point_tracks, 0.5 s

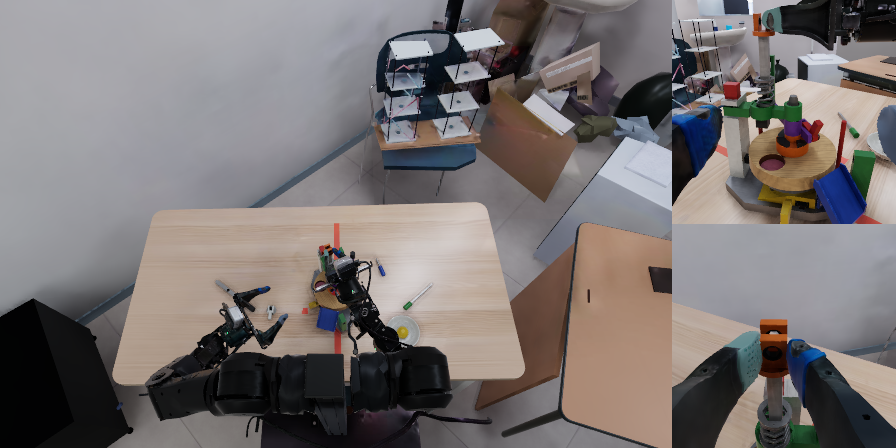R -16 75 1079, -42 -75 51, 90 -38 20, 16. L -156 204 1052, 81 -58 11, 56 70 -44, 83. Camera 1224, -2 -52 -86
0: (350.0, 289.3, 1.017)
1: (324.0, 254.6, 1.076)
2: (336.2, 249.4, 1.083)
10: (237.6, 330.4, 1.039)
11: (286.2, 318.2, 1.029)
12: (266.5, 287.1, 1.075)

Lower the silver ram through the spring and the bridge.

0: (349.3, 290.4, 1.024)
1: (326.1, 254.6, 1.083)
2: (332.9, 251.7, 1.087)
10: (237.7, 330.4, 1.039)
11: (286.2, 318.2, 1.029)
12: (266.5, 287.0, 1.075)
